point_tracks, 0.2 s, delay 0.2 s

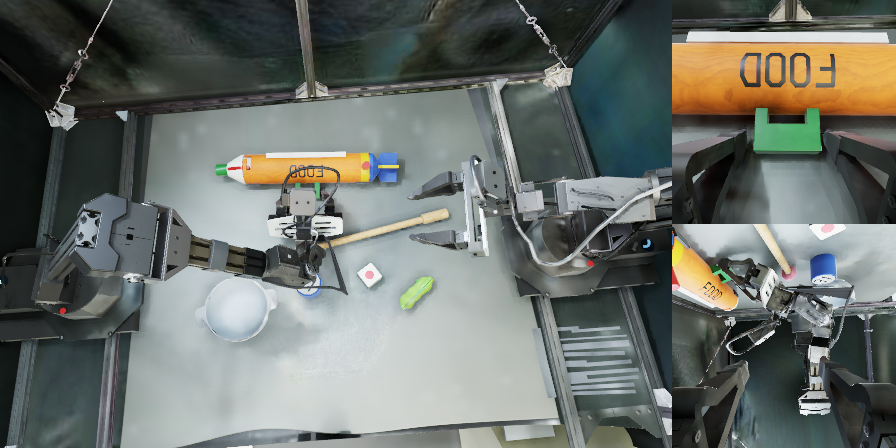R 131 -12 673, -92 11 37, -3 94 -35, 62. L -65 -64 889, -1 -74 68, 100 -2 -1, 62. Camera 835, -1 -32 -95
0: (491.7, 208.0, 0.629)
1: (413.9, 194.5, 0.687)
2: (415.9, 240.2, 0.659)
10: (304.0, 236.3, 0.808)
11: (325.1, 194.5, 0.888)
12: (288.0, 195.3, 0.889)

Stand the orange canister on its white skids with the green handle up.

0: (491.6, 208.0, 0.629)
1: (413.9, 194.5, 0.687)
2: (415.9, 240.2, 0.659)
10: (304.3, 232.8, 0.813)
11: (325.0, 191.6, 0.894)
12: (288.2, 192.6, 0.895)
